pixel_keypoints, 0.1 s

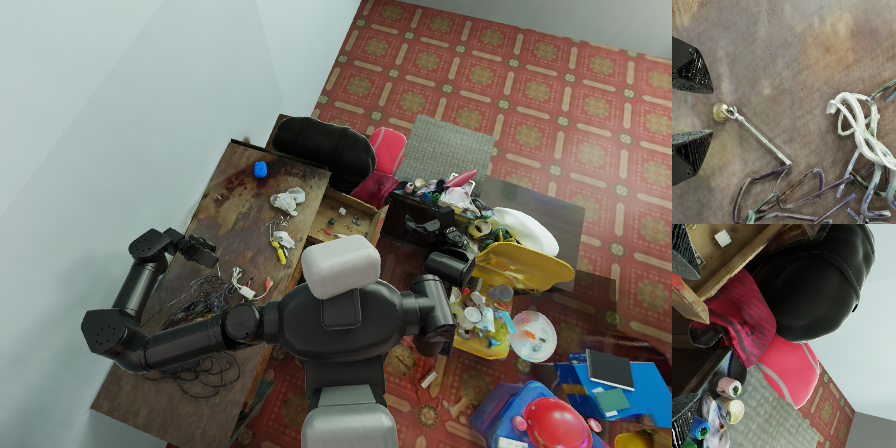R 323 -54 1109, -27 -54 79, 94 -34 9, 92. L -519 130 1145, 2 31 95, -52 82 -26, 31. Camera 1162, -1 -31 -95

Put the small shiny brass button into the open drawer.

L361537502370557500380538503
